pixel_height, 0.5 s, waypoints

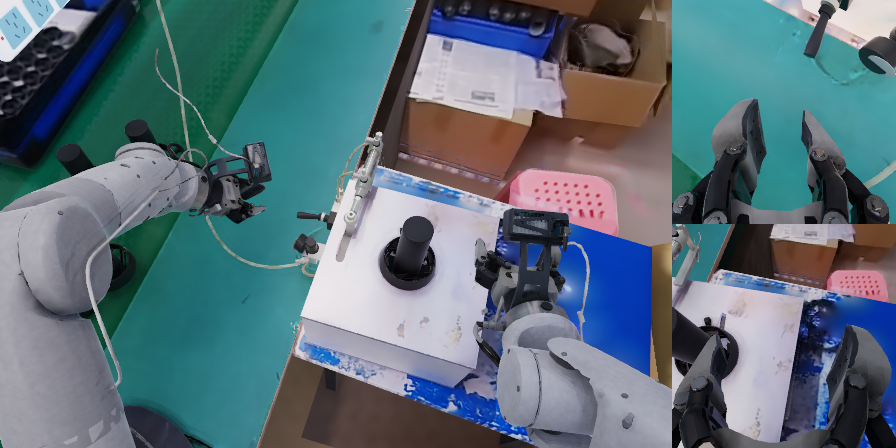R 252 597 306, 12 43 90, 99 -1 -13, 85. L -149 756 488, 60 73 32, 28 19 -94, 30. Camera 911, 0 87 50, 100 0 0

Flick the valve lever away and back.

R513247315500500500501 L293211121496536505499
